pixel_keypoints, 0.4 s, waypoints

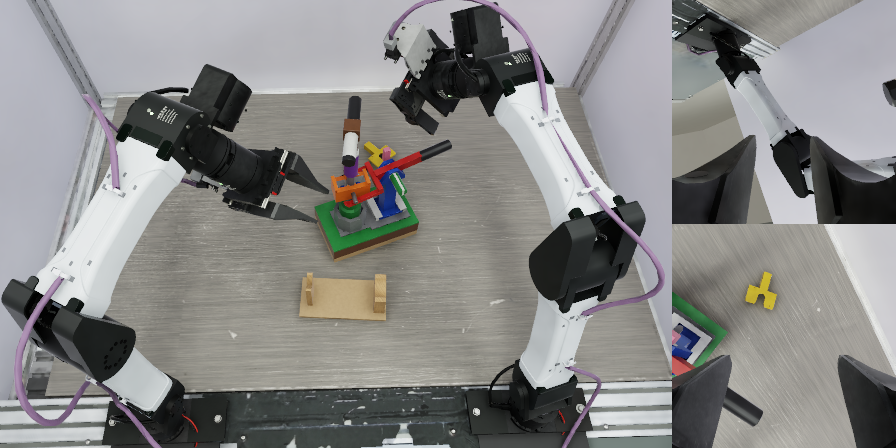R 145 -217 921, -49 -16 86, 48 -87 12, 79. L -35 -29 754, 65 35 68, 36 -92 14, 39. Camera 959, -1 -51 -86

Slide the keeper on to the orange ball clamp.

R623298560569338562603275562 L413410493488430489472488496
